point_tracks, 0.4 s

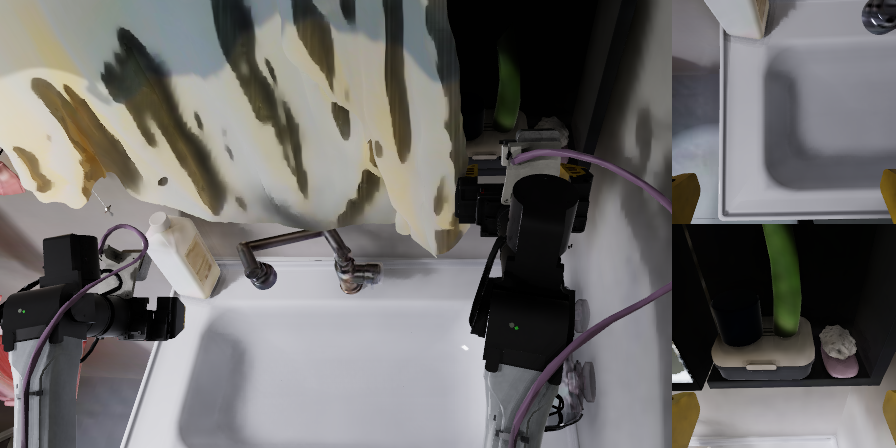R 221 -62 697, 15 -65 74, 98 1 -20, 93. L -299 146 893, 18 17 97, 98 -2 -18, 94. Camera 1035, -16 -60 -79
0: (526.7, 239.7, 0.608)
1: (469.6, 173.8, 0.708)
2: (566.7, 172.8, 0.686)
10: (100.4, 315.9, 0.777)
11: (178.9, 317.6, 0.883)
12: (111.5, 317.0, 0.903)

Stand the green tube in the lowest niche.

0: (526.8, 239.2, 0.612)
1: (469.6, 174.3, 0.712)
2: (566.8, 173.4, 0.690)
10: (100.3, 315.8, 0.777)
11: (179.0, 317.6, 0.883)
12: (111.3, 317.1, 0.903)
